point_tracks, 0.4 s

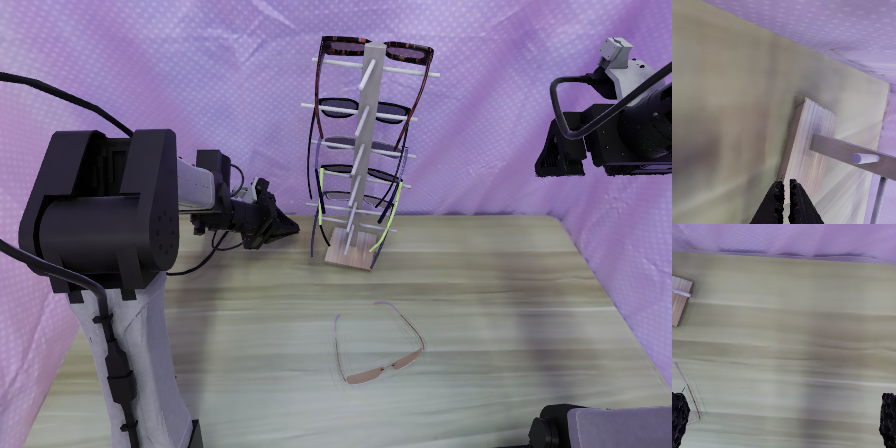R 304 -72 446, -9 23 97, 99 -3 10, 94. L -86 8 713, 74 18 65, 59 -63 -50, 6. Camera 587, 4 -68 -74
0: (675.4, 116.4, 0.329)
1: (535.6, 167.1, 0.440)
2: (619.5, 166.2, 0.451)
10: (238.4, 216.8, 0.635)
11: (296.6, 224.0, 0.707)
12: (289.9, 232.1, 0.720)

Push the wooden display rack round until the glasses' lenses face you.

10: (243.7, 221.3, 0.648)
11: (302.5, 226.9, 0.712)
12: (296.4, 235.3, 0.726)
